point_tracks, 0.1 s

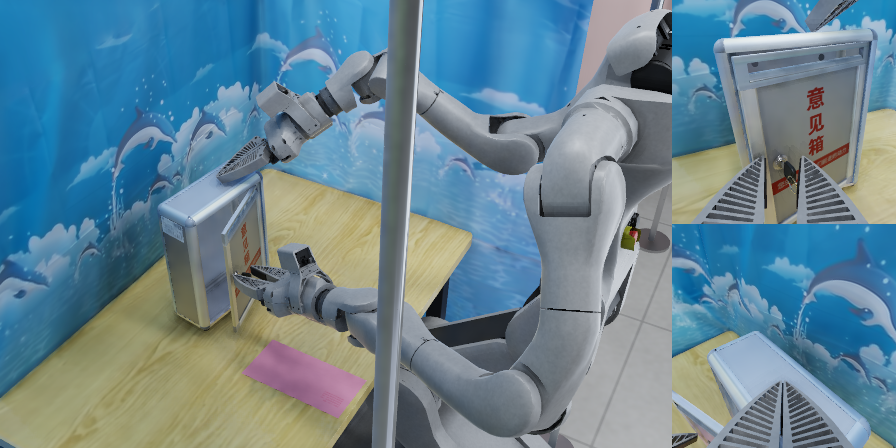R -219 -94 1640, -81 55 19, -22 -59 78, 0. L -172 100 1618, -65 -15 74, 74 -34 58, 35. Camera 1206, 0 -80 -60
0: (273.2, 141.2, 1.618)
1: (224.9, 178.8, 1.632)
2: (223.8, 173.2, 1.648)
10: (285.0, 288.6, 1.529)
11: (258.5, 270.6, 1.634)
12: (236.0, 281.3, 1.603)

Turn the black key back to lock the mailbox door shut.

0: (274.6, 145.2, 1.621)
1: (227.3, 183.7, 1.636)
2: (226.1, 178.2, 1.652)
10: (274.7, 287.5, 1.552)
11: (243.7, 271.0, 1.651)
12: (222.5, 282.5, 1.615)
